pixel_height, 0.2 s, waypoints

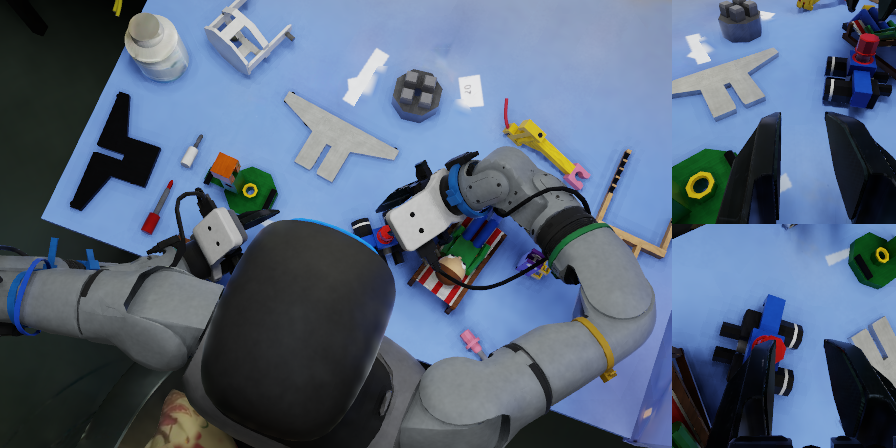R 66 914 209, -66 74 -11, -49 -32 81, 27. L -75 928 206, 83 29 47, 49 0 -87, 24. Camera 1008, 0 98 22, 100 0 0

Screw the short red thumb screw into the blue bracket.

R379219097522471491499 L275224079499498500501
